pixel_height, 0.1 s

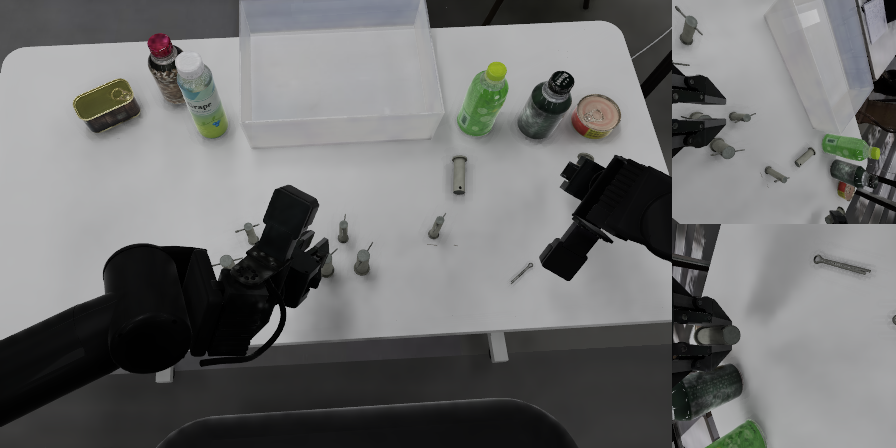R 391 776 397, 17 80 58, -86 -16 48, 20. L -31 724 262, 37 71 61, 86 -1 -51, 16. Camera 846, 0 93 38, 100 0 0

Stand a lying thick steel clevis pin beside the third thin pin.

R571179080508520517480 L313245121500500500501
